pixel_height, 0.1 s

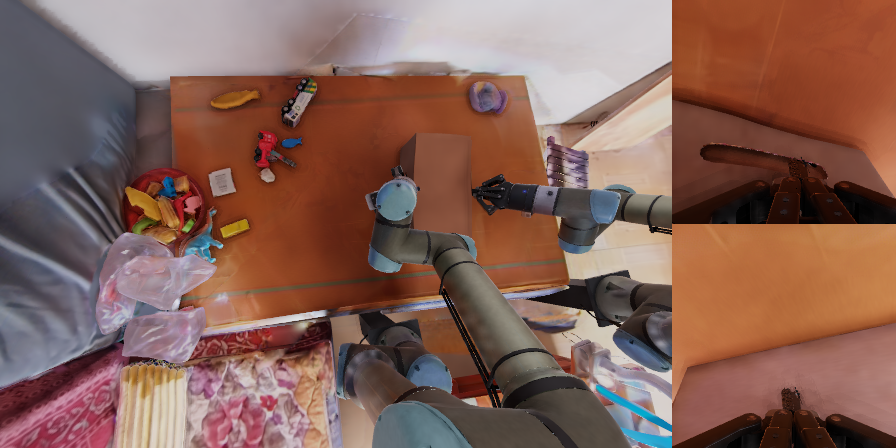R 492 769 210, -64 71 28, -40 0 -92, 0. L 277 754 219, 37 86 36, -37 -22 90, 0. Camera 849, 9 99 13, 100 -10 0

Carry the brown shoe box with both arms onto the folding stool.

R468192081500500500500 L405186095500500500501
